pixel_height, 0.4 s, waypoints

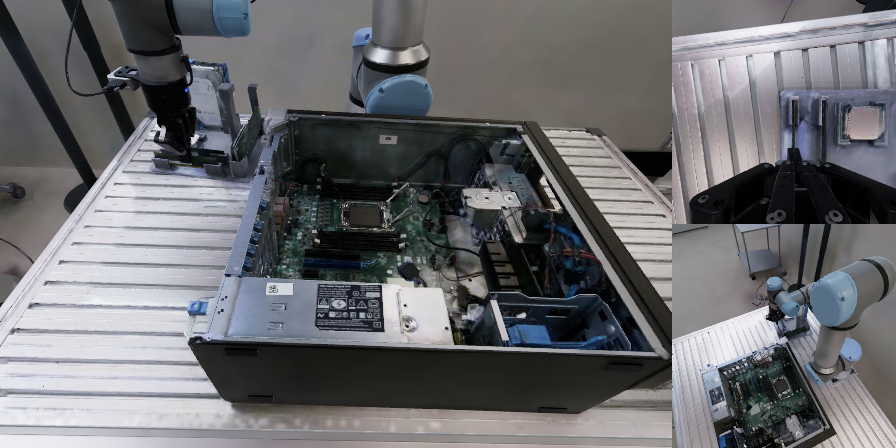R -289 429 590, -4 100 1, 13 -1 99, 2. Camera 468, 3 72 69, 100 -4 0

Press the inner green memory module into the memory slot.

R187159035500500500498
